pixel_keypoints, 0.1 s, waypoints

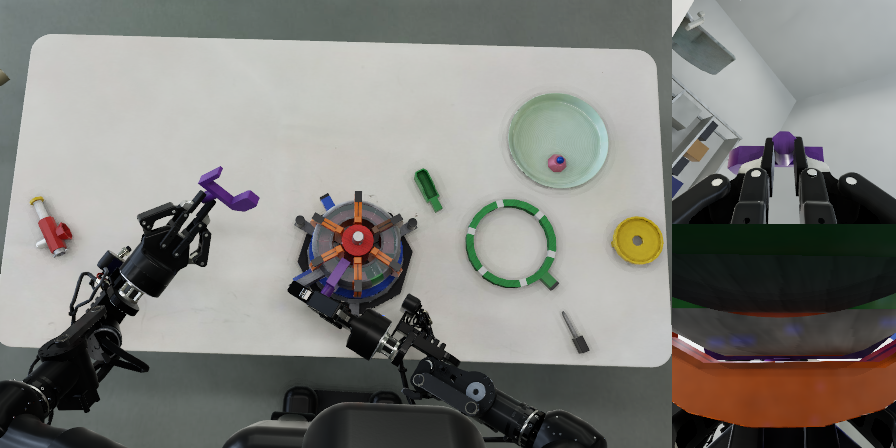R -64 110 1237, -85 -50 15, 4 22 97, 22. L -207 -34 1164, 62 -78 3, -67 -55 -49, 17. Camera 1358, 0 -21 -98

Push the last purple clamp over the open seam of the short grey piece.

R523655500461597508462600491 L336569506382479505391489501
